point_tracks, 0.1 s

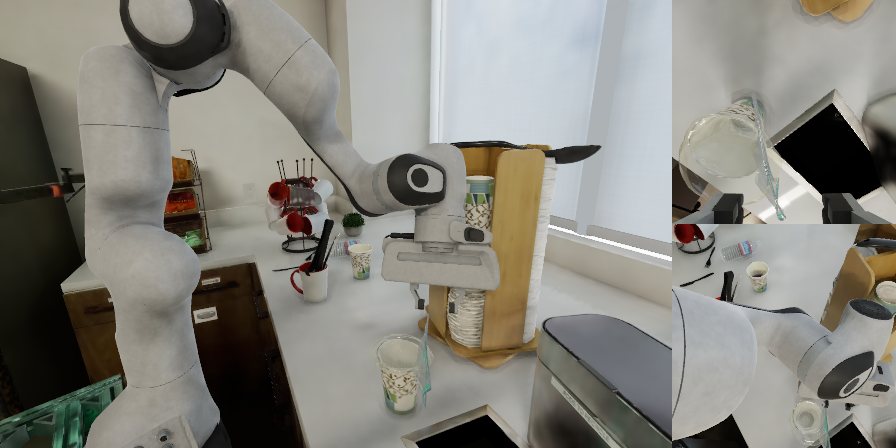R 180 145 590, -6 99 -9, 93 3 -38, 44. Camera 519, -6 -96 -27
0: (438.8, 238.1, 0.600)
1: (418.3, 302.9, 0.602)
2: (455.3, 307.1, 0.578)

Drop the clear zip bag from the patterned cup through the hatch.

0: (434.8, 238.1, 0.606)
1: (414.3, 302.7, 0.605)
2: (452.5, 306.5, 0.583)
